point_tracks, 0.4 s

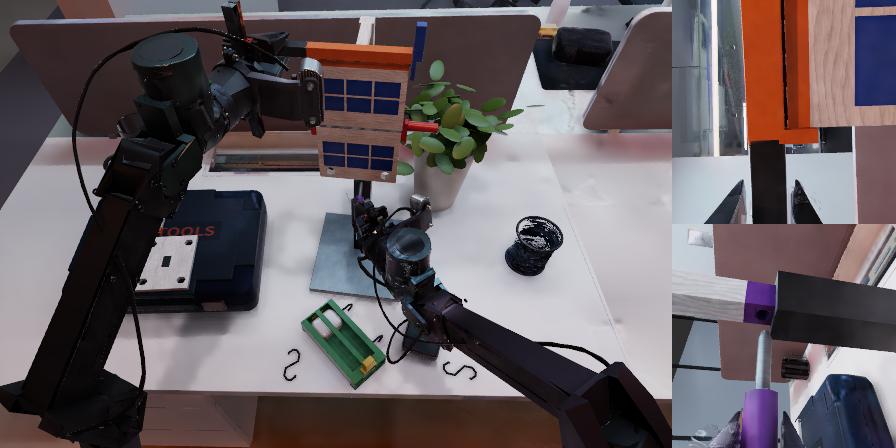R 38 -29 757, -37 -67 65, 23 61 76, 16. L -68 -223 549, 47 -70 54, 3 62 78, 15. Camera 815, -3 -61 -79
0: (388.3, 256.6, 0.679)
1: (355.7, 200.7, 0.743)
2: (359.5, 213.9, 0.770)
10: (224.0, 99.2, 0.485)
11: (283.7, 60.4, 0.563)
12: (280.2, 34.5, 0.536)

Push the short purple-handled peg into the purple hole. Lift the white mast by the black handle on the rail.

0: (390.5, 250.7, 0.682)
1: (358.0, 199.2, 0.753)
2: (360.1, 206.7, 0.768)
10: (224.0, 99.2, 0.485)
11: (283.0, 55.1, 0.557)
12: (281.0, 40.2, 0.542)
